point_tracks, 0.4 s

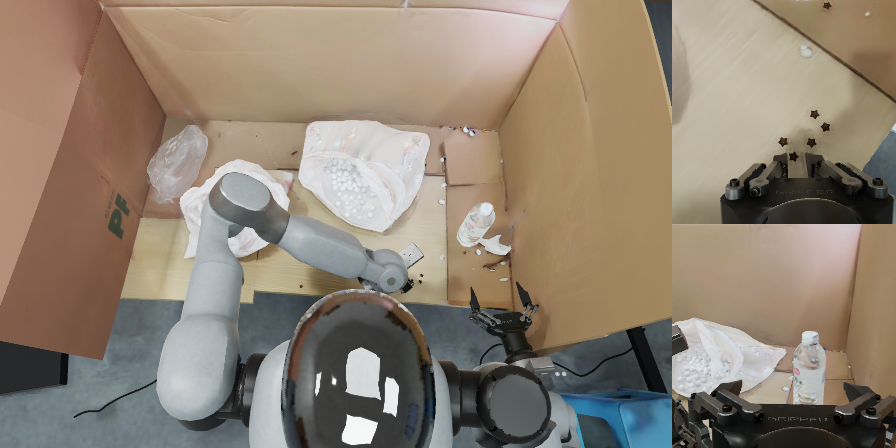R 356 135 1053, -11 -78 62, 99 -11 4, 102. L 189 150 1295, 29 16 94, 58 75 -31, 20. Camera 1274, 0 -37 -93
0: (511.6, 333.1, 0.979)
1: (467.1, 286.9, 1.050)
2: (520.0, 280.9, 1.055)
10: (396.9, 275.6, 1.182)
11: (408.5, 283.6, 1.289)
12: (399.6, 272.4, 1.301)

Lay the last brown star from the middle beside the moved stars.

0: (511.5, 333.0, 0.979)
1: (467.1, 286.8, 1.050)
2: (520.1, 280.9, 1.055)
10: (394.0, 275.2, 1.159)
11: (405.9, 283.6, 1.266)
12: (396.4, 272.0, 1.278)
